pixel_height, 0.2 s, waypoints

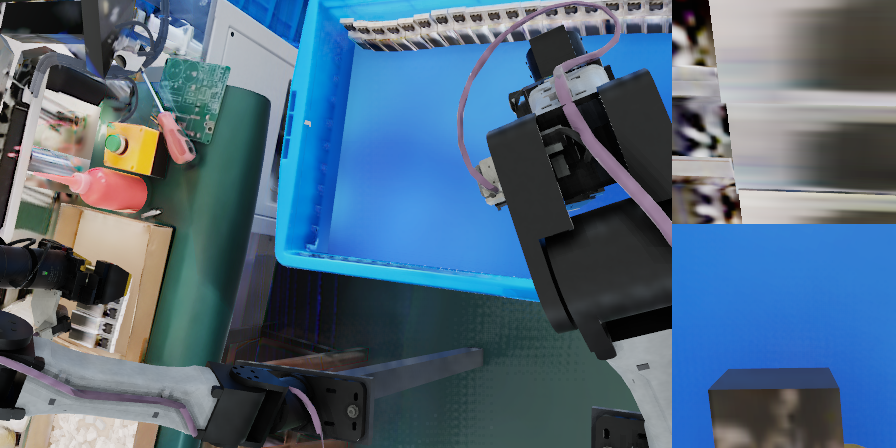R -115 794 149, -33 93 -18, -28 8 96, 24. L -770 667 53, 2 100 -1, -96 2 27, 94. Camera 882, -47 87 14, 88 47 0

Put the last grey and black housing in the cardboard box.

R519192121482523504486 L079267270501500503501
